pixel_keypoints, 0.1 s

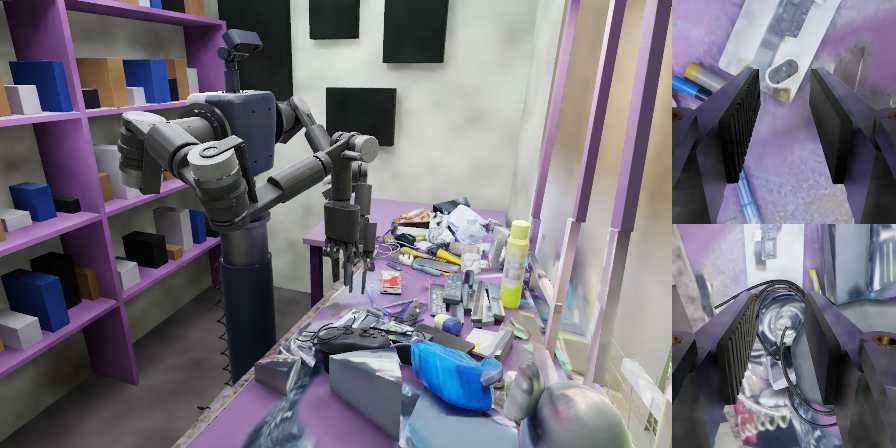R 14 136 1058, 1 94 34, 81 19 -55, 26. L 60 185 1208, -6 100 2, -98 -7 16, 27. Camera 664, 0 -94 -34

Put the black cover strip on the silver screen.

R506514500497576502514585498 L523534499512595500531597499
